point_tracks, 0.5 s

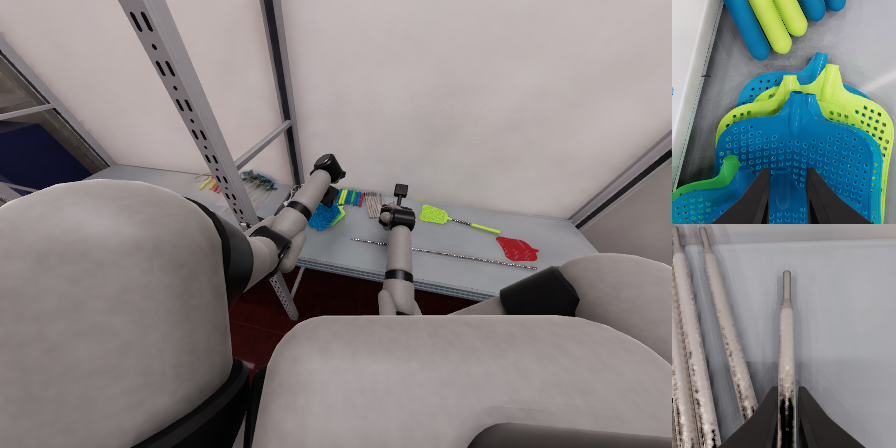R 230 -43 751, 21 -14 97, 97 18 -18, 10. L -29 -78 748, 19 47 86, 76 49 -43, 18. Base. Camera 530, -1 -70 -72
0: (396.6, 216.3, 0.635)
1: (389.7, 212.7, 0.754)
2: (397.3, 214.0, 0.749)
10: (320.8, 185.0, 0.645)
11: (332.2, 206.6, 0.740)
12: (325.1, 202.4, 0.756)
base: (0.000, 0.000, 0.000)

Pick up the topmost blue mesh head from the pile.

0: (396.8, 216.7, 0.636)
1: (389.9, 213.2, 0.755)
2: (397.4, 214.5, 0.750)
10: (320.7, 185.0, 0.645)
11: (332.2, 206.6, 0.740)
12: (325.1, 202.4, 0.756)
base: (0.000, 0.000, -0.001)
